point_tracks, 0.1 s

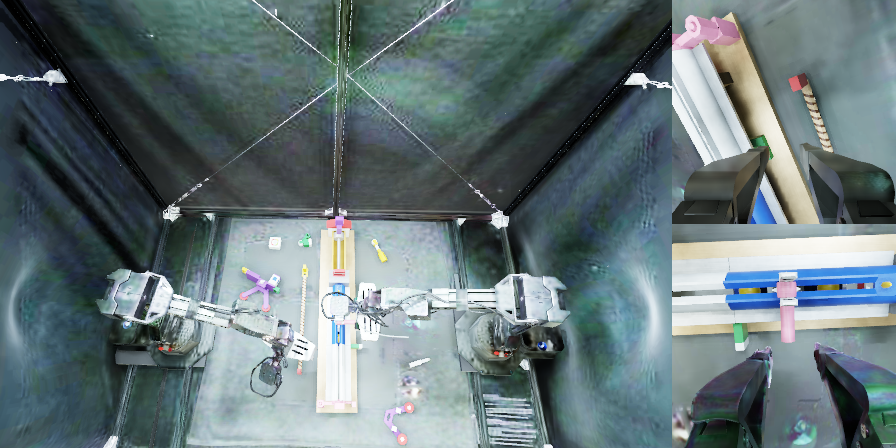R 63 269 1071, -31 42 85, 0 -89 45, 30. L -91 363 1076, 29 55 79, -87 -19 45, 26. Camera 1216, 2 -45 -89
0: (375.0, 308.4, 0.969)
1: (358.4, 327.2, 1.059)
2: (358.0, 309.5, 1.082)
10: (288.0, 338.0, 0.982)
11: (297.6, 348.1, 1.086)
12: (310.9, 353.6, 1.066)

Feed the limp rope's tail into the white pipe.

0: (375.0, 308.4, 0.969)
1: (358.4, 327.3, 1.060)
2: (358.0, 309.4, 1.082)
10: (291.7, 342.1, 0.977)
11: (295.9, 354.9, 1.078)
12: (310.4, 358.5, 1.064)
